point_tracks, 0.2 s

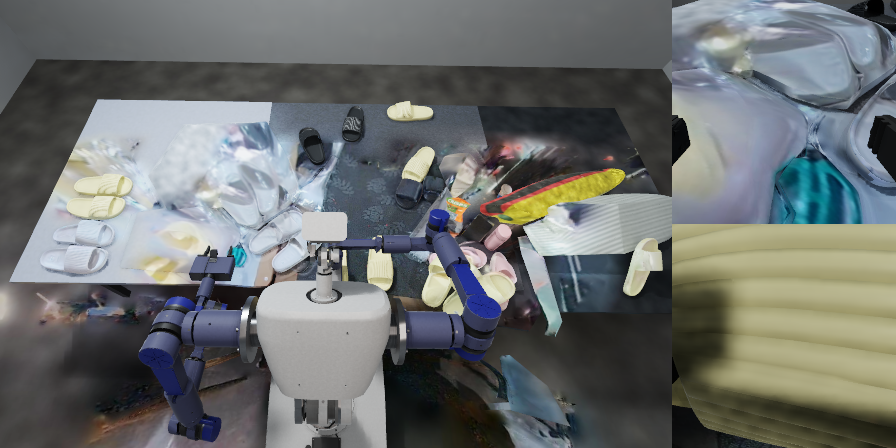R 1 212 1436, 0 38 93, 1 -93 38, 82. L -470 101 1384, -1 -65 76, 100 2 3, 82. Camera 1412, 1 -48 -88
0: (336.1, 267.0, 1.325)
1: (336.0, 286.5, 1.417)
2: (336.3, 262.8, 1.455)
10: (212.1, 271.5, 1.293)
11: (232.7, 249.2, 1.385)
12: (207.3, 248.8, 1.383)

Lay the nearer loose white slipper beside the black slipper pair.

0: (336.0, 266.3, 1.312)
1: (335.9, 286.1, 1.403)
2: (336.2, 262.2, 1.442)
10: (212.1, 271.4, 1.293)
11: (232.7, 249.2, 1.386)
12: (207.3, 248.8, 1.383)
